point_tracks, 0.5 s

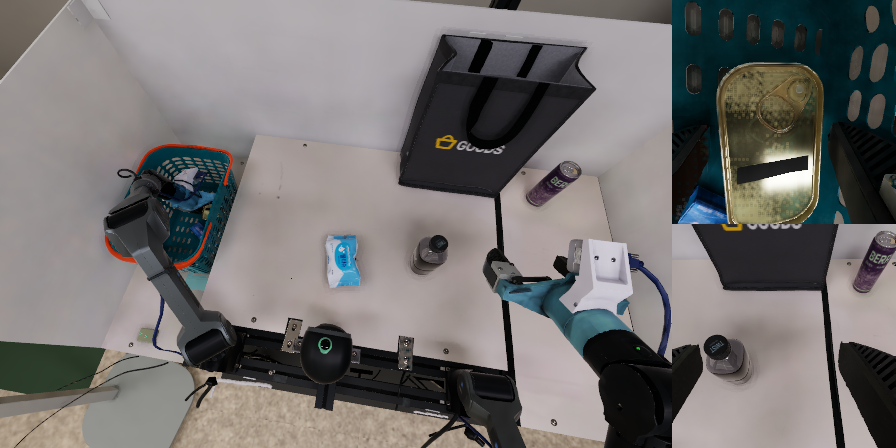R 319 61 504, 8 -42 90, 99 11 -3, 94. L -409 -49 1023, 34 24 91, 94 -10 -32, 79. Camera 947, 0 -42 -91
0: (574.7, 309.9, 0.396)
1: (494.2, 256.9, 0.506)
2: (564.0, 264.9, 0.503)
10: (186.2, 198.2, 0.914)
11: (226.4, 207.8, 1.007)
12: (202.4, 211.1, 1.039)

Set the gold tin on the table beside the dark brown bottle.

0: (574.8, 309.9, 0.396)
1: (494.3, 256.8, 0.506)
2: (564.2, 264.9, 0.502)
10: (186.7, 198.2, 0.916)
11: (226.1, 207.8, 1.010)
12: (203.3, 210.9, 1.040)
